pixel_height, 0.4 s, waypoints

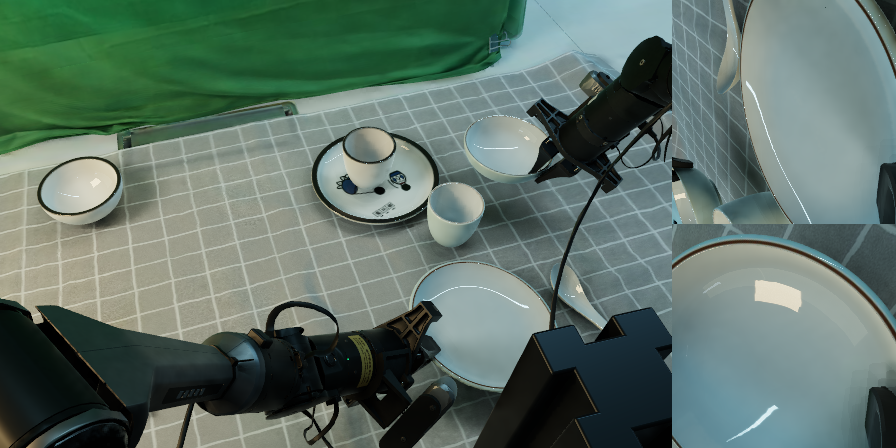R 284 588 576, -28 93 25, 66 38 -64, 6. L 99 602 310, 65 63 42, -55 78 -30, 7. Camera 661, 0 77 63, 100 0 0

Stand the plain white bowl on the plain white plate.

R546164084502500500494 L429361034502500493493
